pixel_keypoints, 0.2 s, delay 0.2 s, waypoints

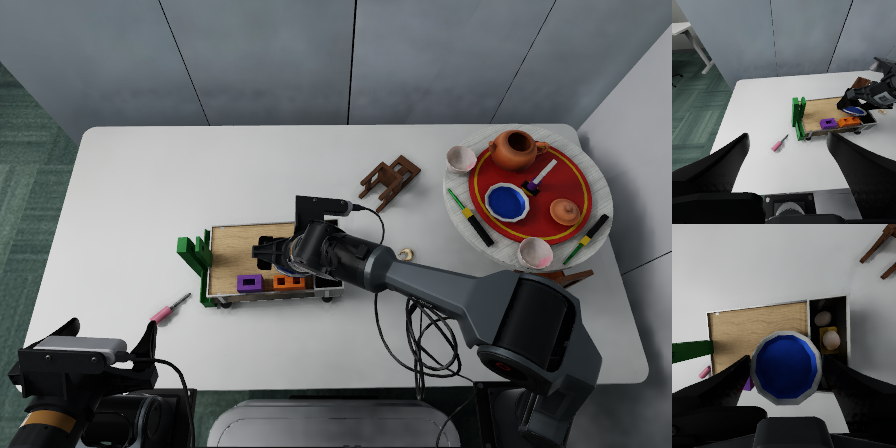R -71 57 759, -23 11 97, 97 7 23, 92. L -299 141 559, 0 -55 84, 100 5 3, 100. Camera 837, 1 -41 -91

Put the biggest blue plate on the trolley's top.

R416557513377550502430509502 L228782500
